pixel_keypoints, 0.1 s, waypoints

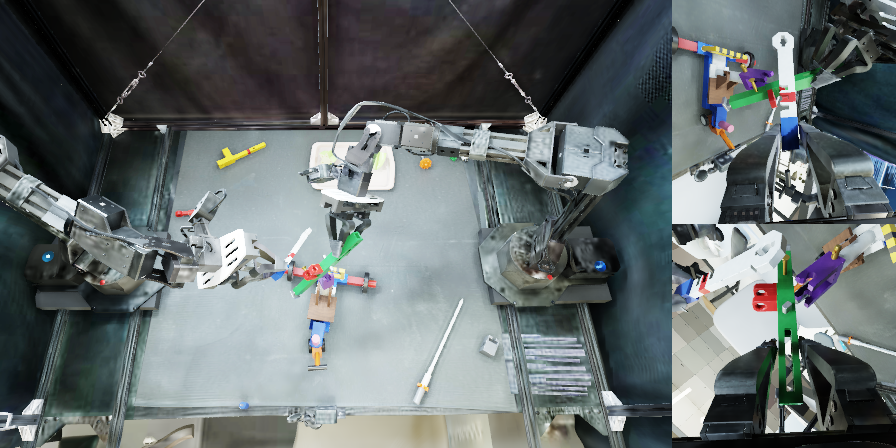R 9 49 765, -29 92 25, 59 -3 80, 18. L -99 76 714, 74 9 66, 63 -43 -65, 16. Camera 974, 2 -41 -91

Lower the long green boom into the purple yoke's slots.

R522453503498545510504544491 L376564501445564508438570494
